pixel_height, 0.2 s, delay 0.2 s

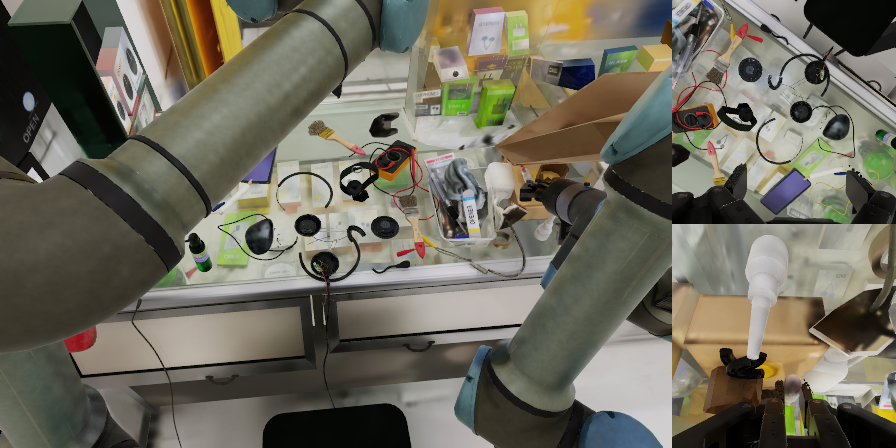R 446 733 663, -2 59 81, -100 5 -6, 16. L -37 484 629, -8 99 9, -77 -1 -64, 87. Camera 831, 0 80 60, 100 0 0

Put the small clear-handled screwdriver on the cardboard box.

R532186081500494500484 L314103346500500500501
